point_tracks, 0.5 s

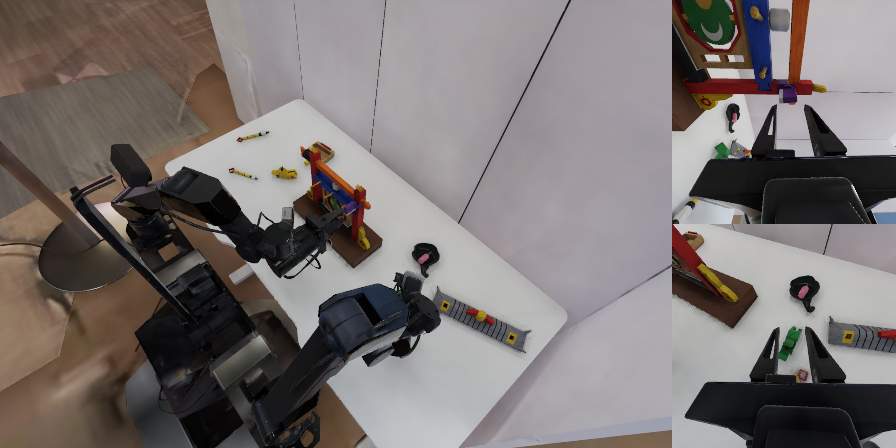R 170 156 867, 27 -41 87, 94 31 -15, 36. L 9 -16 850, 74 -55 38, -1 -58 -81, 39. Camera 900, 0 -57 -82
0: (400.0, 320.3, 0.763)
1: (394.8, 284.6, 0.871)
2: (417.0, 292.2, 0.863)
10: (300.4, 246.3, 0.804)
11: (339.6, 209.7, 0.826)
12: (339.7, 224.5, 0.873)

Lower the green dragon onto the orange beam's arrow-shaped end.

0: (380.9, 318.0, 0.794)
1: (390.4, 289.3, 0.903)
2: (409.4, 302.3, 0.885)
10: (300.3, 246.3, 0.803)
11: (339.6, 209.6, 0.825)
12: (339.7, 224.6, 0.874)
